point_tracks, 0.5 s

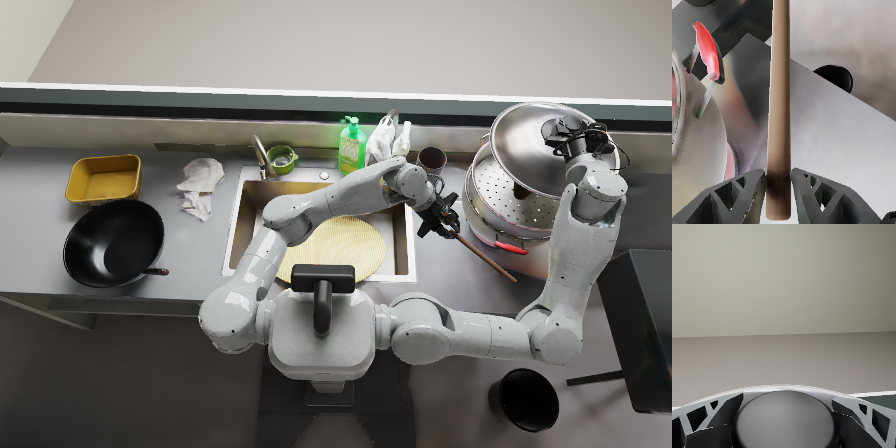R 586 -252 941, 18 -79 58, 98 17 -9, 50. L 332 26 1061, 65 56 52, -66 75 2, 13. Camera 1191, 0 -46 -89
0: (580.1, 156.1, 0.871)
1: (556.3, 121.2, 0.944)
2: (585.4, 125.2, 0.938)
10: (431.9, 208.6, 0.999)
11: (450.0, 237.6, 1.061)
12: (457.9, 228.8, 1.061)

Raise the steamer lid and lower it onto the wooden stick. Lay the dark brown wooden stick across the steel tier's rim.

0: (580.5, 155.9, 0.870)
1: (565.6, 122.0, 0.941)
2: (577.0, 123.6, 0.938)
10: (437.5, 195.1, 0.960)
11: (460.5, 220.7, 1.023)
12: (465.1, 214.8, 1.021)
